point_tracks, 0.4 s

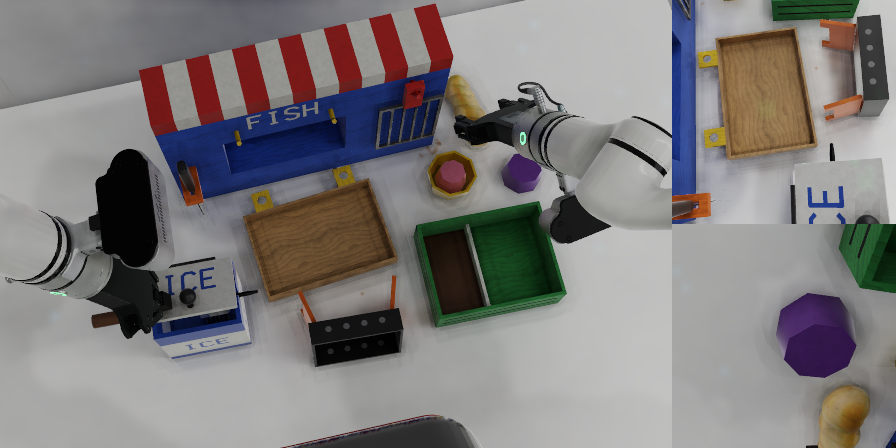R 181 -131 1076, -23 -25 94, -92 36 -13, 51. L -178 80 902, 29 29 91, 19 92 -35, 0. Camera 1032, 0 -33 -95
0: (528.3, 130.6, 0.964)
1: (511.4, 106.0, 1.081)
2: (458.8, 125.9, 1.072)
10: (97.4, 274.5, 0.793)
11: (161.8, 311.9, 0.899)
12: (159.5, 293.3, 0.906)

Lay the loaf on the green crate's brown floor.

0: (528.4, 130.7, 0.964)
1: (511.7, 106.0, 1.081)
2: (458.8, 126.1, 1.072)
10: (107.6, 297.1, 0.817)
11: (169.1, 331.2, 0.923)
12: (166.8, 312.9, 0.930)
